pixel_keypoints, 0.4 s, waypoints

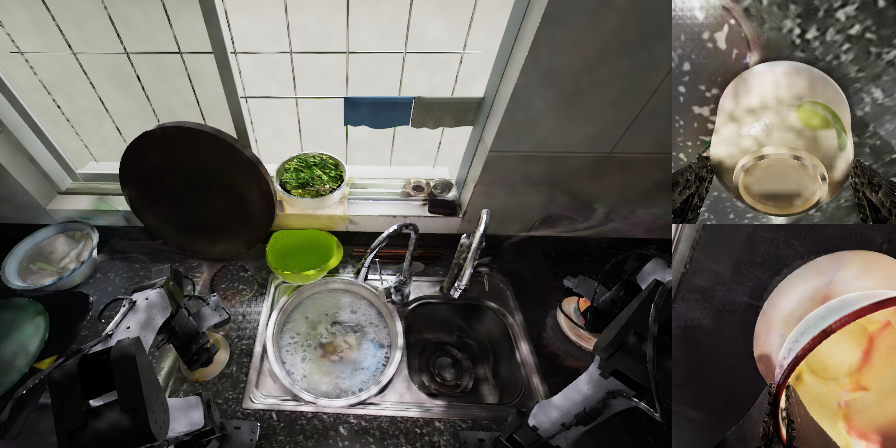R 601 243 768, 8 65 76, 86 -43 27, 9. L -331 298 784, 2 67 74, 71 52 -48, 94. Camera 832, -2 -67 -74

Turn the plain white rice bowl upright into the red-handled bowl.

R780620512748658512754651509 L345655506376714503352664504
